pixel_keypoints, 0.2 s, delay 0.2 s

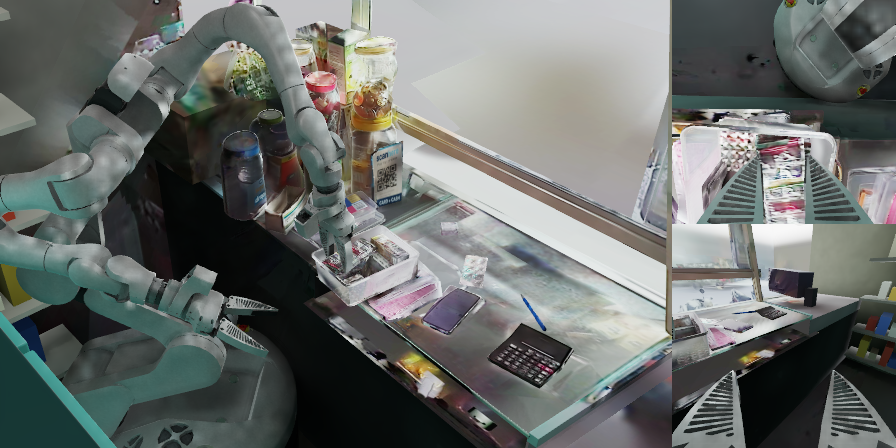R -147 234 1672, 92 36 14, -9 56 -83, 119. L 7 93 1914, 11 74 66, -65 -44 61, 54. Camera 1236, 0 -83 -56

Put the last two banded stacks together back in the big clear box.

L499516506495557505510575512
